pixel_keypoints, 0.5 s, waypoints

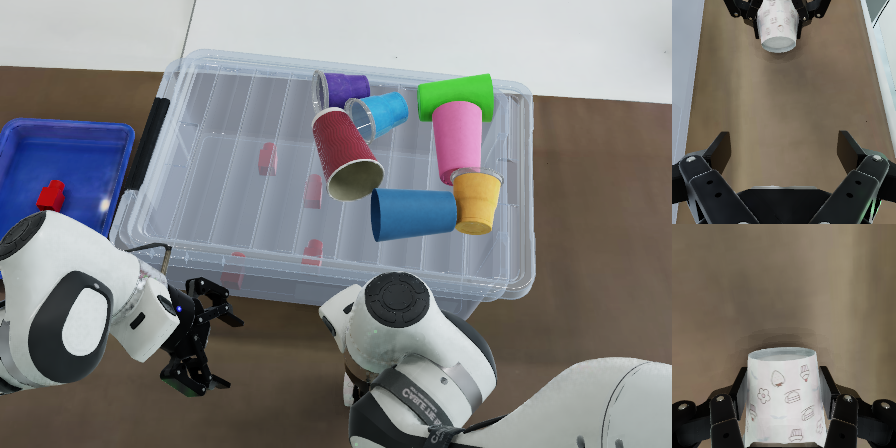R 40 247 1007, -8 49 87, 13 -86 50, 62. L -143 183 931, 54 50 67, -14 85 -52, 88. Camera 1033, 0 -51 -86

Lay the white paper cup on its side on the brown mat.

R540716507528772516531733496 L341638499394744498411635498
